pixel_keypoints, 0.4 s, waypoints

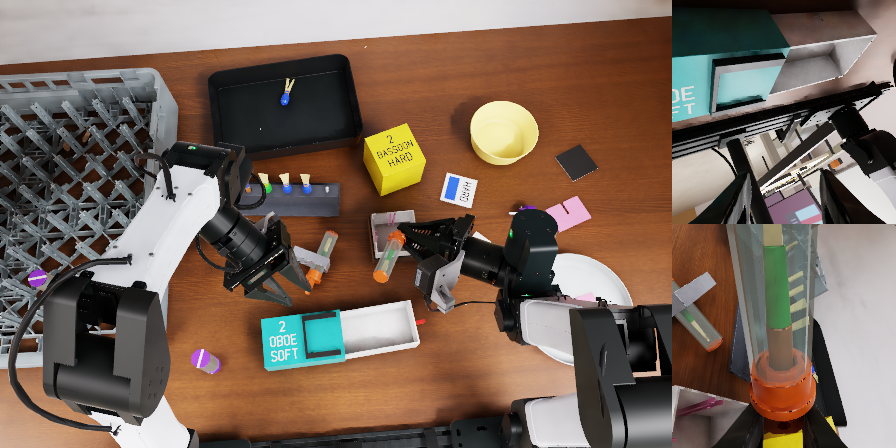R 105 16 841, -89 -31 34, 5 -79 -61, 20. L -58 95 791, 61 64 47, 78 -57 -24, 34. Camera 915, -1 -36 -93

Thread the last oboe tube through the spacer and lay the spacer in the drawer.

R651552501574523499577496502 L419512509473574547443607523
